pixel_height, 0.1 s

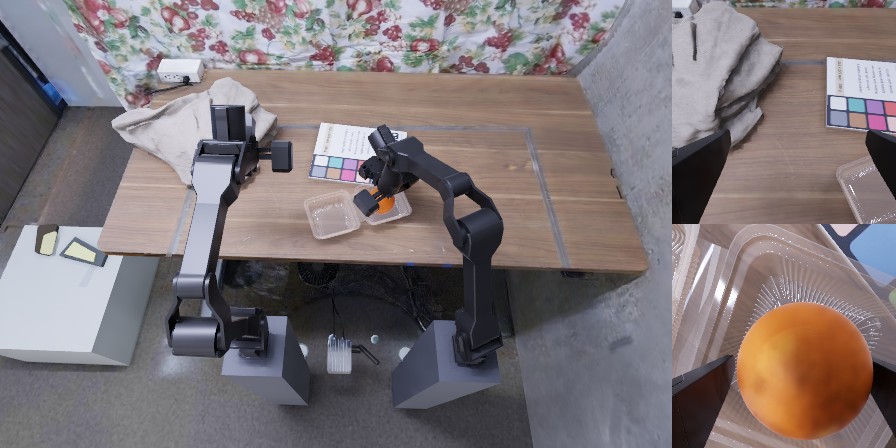R 118 893 572, -11 99 12, 78 1 63, 80. L -184 656 551, 3 66 75, 100 0 -4, 86. Camera 939, -1 87 49, 100 1 0

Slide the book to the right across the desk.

R382199053500500500502 L254151282500500500501
